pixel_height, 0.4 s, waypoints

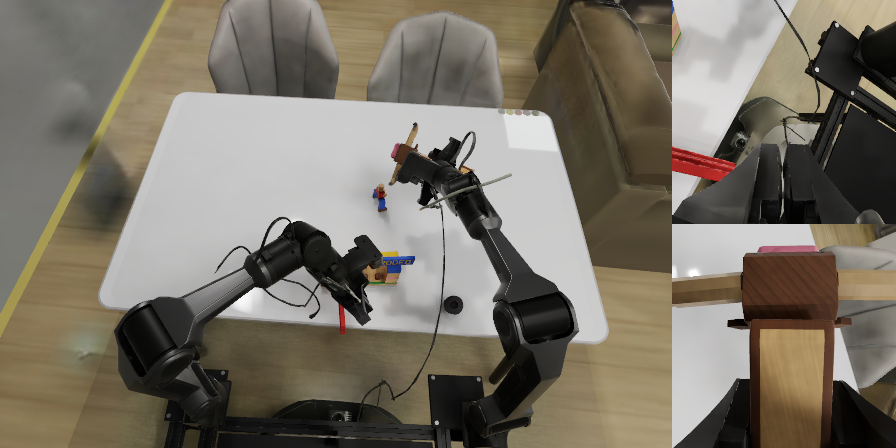R 216 740 591, -6 64 77, 40 -69 60, 31. L 55 760 266, 47 87 -15, 34 -34 -88, 0. Camera 960, 0 86 51, 100 0 0

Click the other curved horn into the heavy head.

R413164238489491507469 L360312137513499520500
